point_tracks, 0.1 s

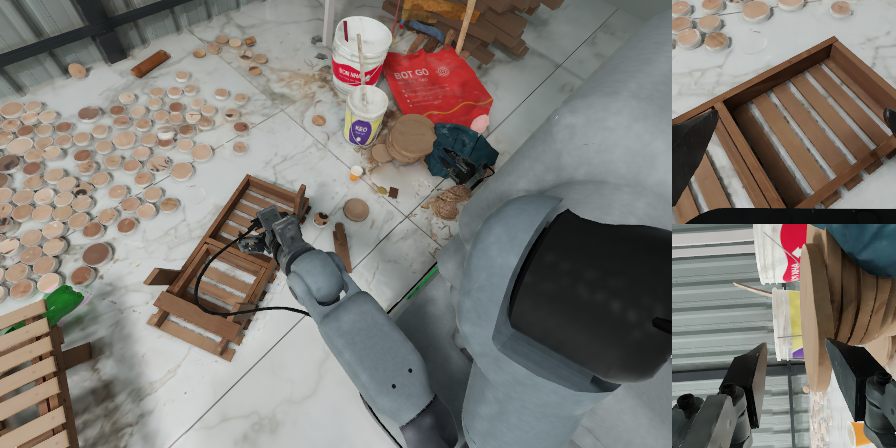R 364 -238 1076, -63 -72 30, -11 45 88, 39. L -190 -5 777, -54 -34 78, 81 -46 36, 101. Camera 933, 13 -46 -88
0: (469.4, 177.9, 1.041)
1: (446.6, 148.1, 1.050)
2: (439.5, 159.4, 1.102)
10: (278.0, 240.1, 0.684)
11: (280.4, 210.9, 0.799)
12: (235.8, 233.4, 0.755)

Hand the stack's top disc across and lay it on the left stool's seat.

0: (469.0, 179.7, 1.043)
1: (446.5, 149.9, 1.053)
2: (439.3, 161.1, 1.104)
